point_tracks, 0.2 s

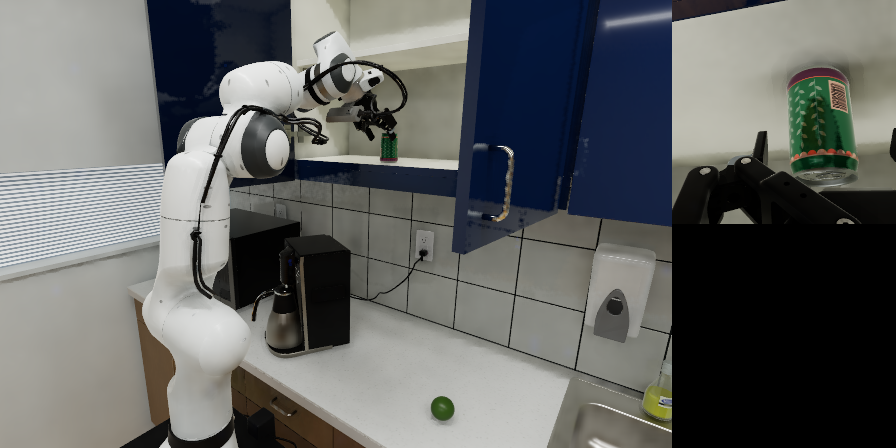R 147 -262 1159, 50 65 57, -63 -17 76, 88. Camera 742, 0 -97 -24
0: (365.5, 107.7, 1.091)
1: (396.1, 139.7, 1.118)
2: (371.0, 139.6, 1.199)

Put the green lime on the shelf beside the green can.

0: (357.9, 103.9, 1.056)
1: (389.2, 137.6, 1.083)
2: (364.2, 137.2, 1.165)
